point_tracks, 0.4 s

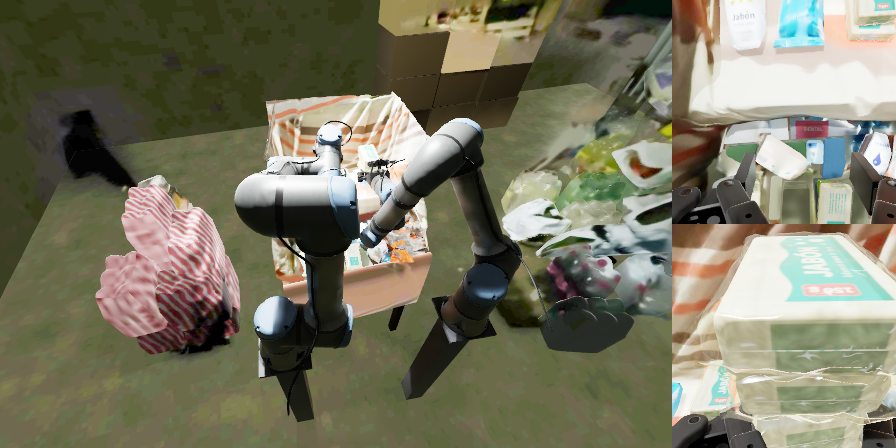R 144 -238 1370, -18 -45 87, 98 -14 13, 58. L -38 -146 1218, -7 41 91, 98 -14 14, 68. Camera 1004, 0 -67 -74
0: (376.1, 179.5, 1.265)
1: (359.8, 171.9, 1.365)
2: (376.5, 169.9, 1.375)
10: (327.8, 170.2, 1.109)
11: (337.4, 186.0, 1.224)
12: (315.7, 188.7, 1.212)

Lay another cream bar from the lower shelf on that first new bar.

0: (354.1, 174.2, 1.307)
1: (341.9, 167.6, 1.410)
2: (353.5, 166.2, 1.418)
10: (305.1, 172.8, 1.004)
11: (318.2, 188.6, 1.120)
12: (294.2, 190.8, 1.111)
